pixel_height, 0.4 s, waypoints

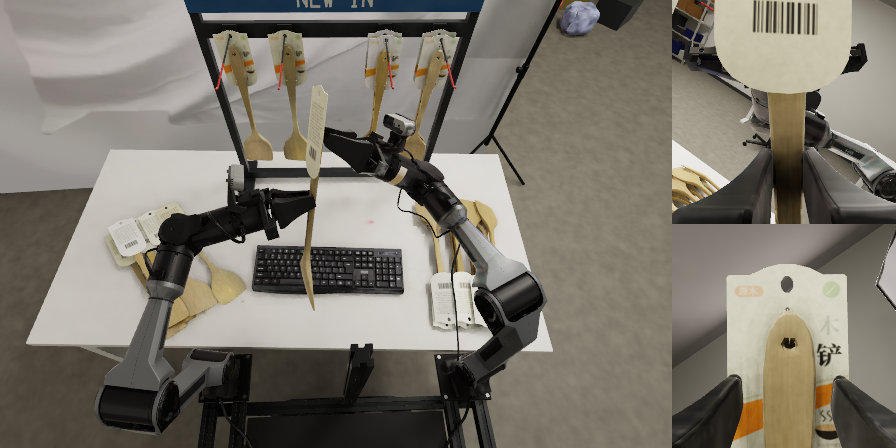R -11 446 432, -84 -55 0, -32 48 81, 49. L -51 532 366, 95 -6 30, 23 -50 -84, 17. Camera 1016, 0 86 51, 100 0 0

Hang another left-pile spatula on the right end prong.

R324135575499501501501 L306200484499499500483
